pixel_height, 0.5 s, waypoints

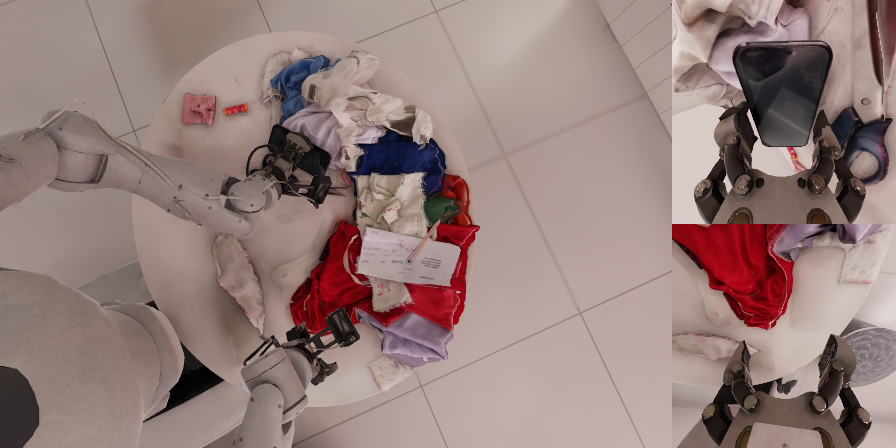R -46 986 -129, 22 97 13, 51 0 -86, 101. L -93 1053 312, 39 63 67, -32 78 -54, 81. Camera 1107, 0 99 13, 100 0 0

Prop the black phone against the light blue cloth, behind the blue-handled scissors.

R315347121500500500501 L301151046500500500459
